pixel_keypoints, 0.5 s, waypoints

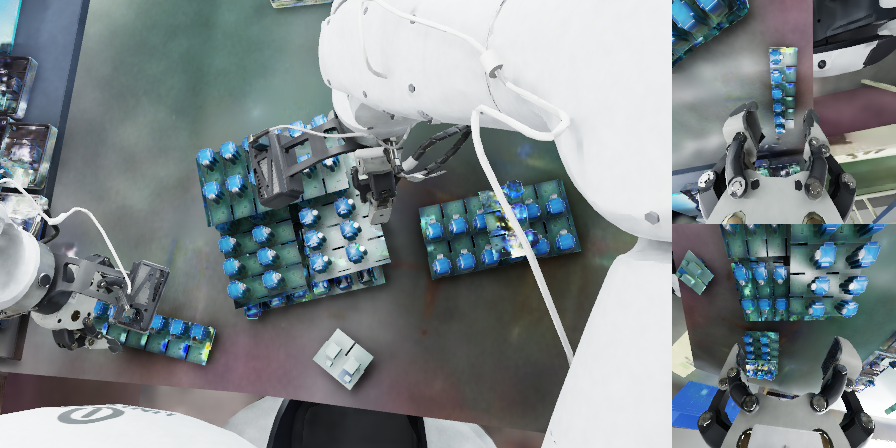R 32 -56 749, -5 32 95, -23 -93 30, 113. L -255 111 798, 37 38 85, -25 92 -30, 55. Camera 843, -17 -26 -95

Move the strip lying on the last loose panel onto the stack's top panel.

R710411473694563477657390479 L214594500278682501297597499
